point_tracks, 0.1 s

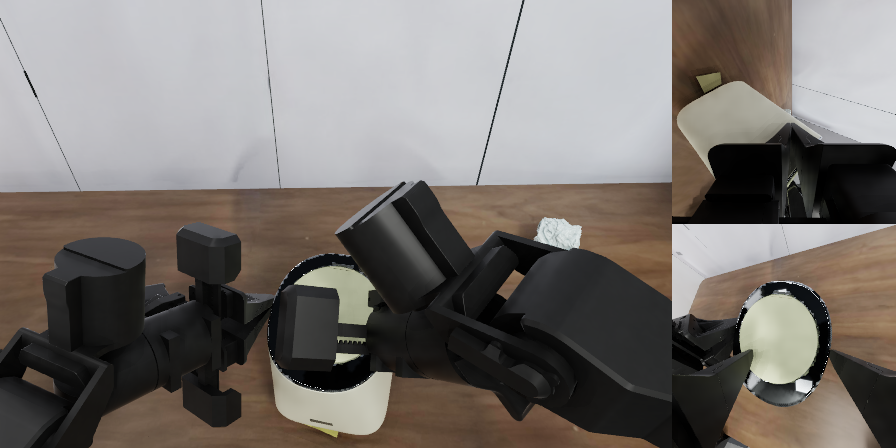R 20 103 463, -36 18 92, 93 14 34, 86. L -71 81 507, 61 -19 77, 5 -96 -28, 0. Camera 599, 0 -72 -69
0: (424.0, 337.1, 0.354)
1: (303.9, 329.2, 0.446)
2: (407.2, 336.9, 0.481)
10: (164.9, 347.7, 0.415)
11: (266.9, 293.5, 0.505)
12: (266.6, 311.5, 0.510)

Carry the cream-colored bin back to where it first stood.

0: (422.6, 326.9, 0.357)
1: (300.6, 322.0, 0.447)
2: (402.4, 329.2, 0.485)
10: (171.0, 343.6, 0.415)
11: (273.2, 290.3, 0.503)
12: (272.9, 308.0, 0.509)
